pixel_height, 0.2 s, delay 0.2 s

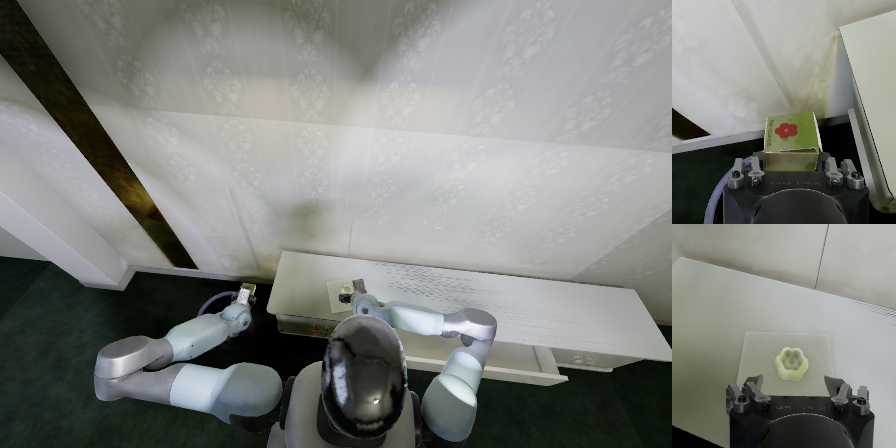R 101 1163 548, -11 82 56, 98 0 20, 77. L -377 1204 555, -18 74 65, 94 33 -12, 57. Camera 1556, 2 77 63, 100 -3 0

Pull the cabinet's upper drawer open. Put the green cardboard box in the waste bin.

R350293394500500500501 L234302319493480486495
